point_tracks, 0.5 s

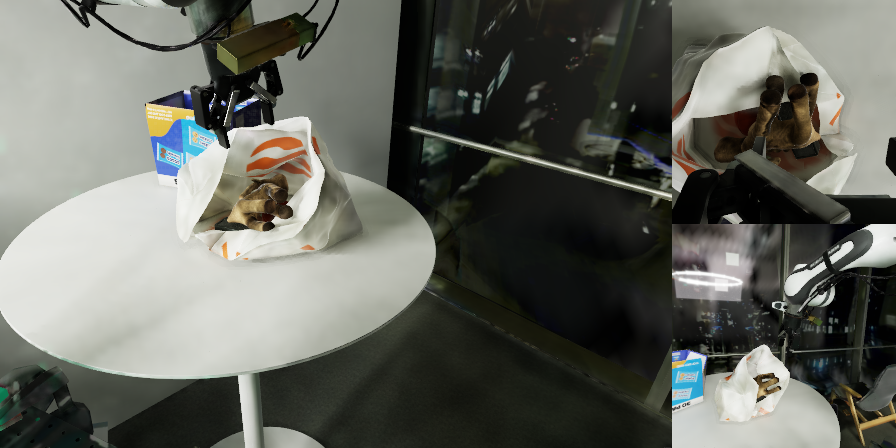R -144 -145 730, 6 75 66, -68 52 -52, 88. Camera 481, 3 -89 -45
0: (232.2, 62.5, 0.650)
1: (272.8, 121.9, 0.758)
2: (221.1, 149.2, 0.702)

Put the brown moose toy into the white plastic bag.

0: (233.2, 61.1, 0.651)
1: (273.9, 120.8, 0.758)
2: (222.2, 147.9, 0.702)
